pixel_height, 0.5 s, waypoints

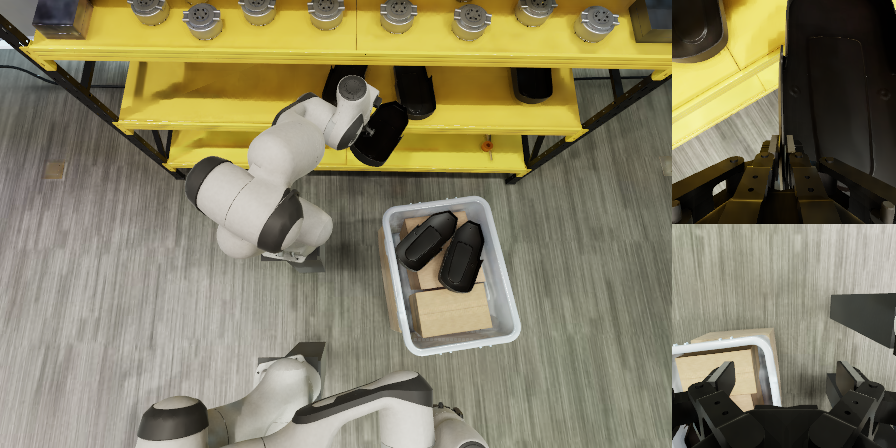R 217 937 -252, 0 100 -2, -100 0 -2, 85. L 70 1047 570, 9 98 18, 85 2 -52, 5. Camera 1648, 0 97 23, 100 0 0

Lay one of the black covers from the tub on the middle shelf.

L295118608505441502495
